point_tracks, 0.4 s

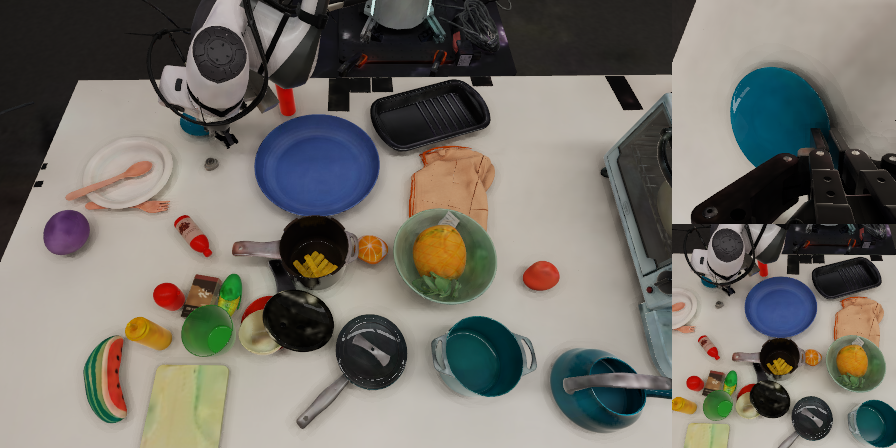R -264 -204 824, -32 5 94, 56 81 15, 8. Camera 661, 0 -45 -89
0: (214.6, 111.2, 0.711)
1: (209.3, 124.0, 0.822)
2: (217.2, 134.9, 0.826)

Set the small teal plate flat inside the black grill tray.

0: (206.6, 87.3, 0.660)
1: (204.0, 105.5, 0.773)
2: (210.1, 114.1, 0.776)
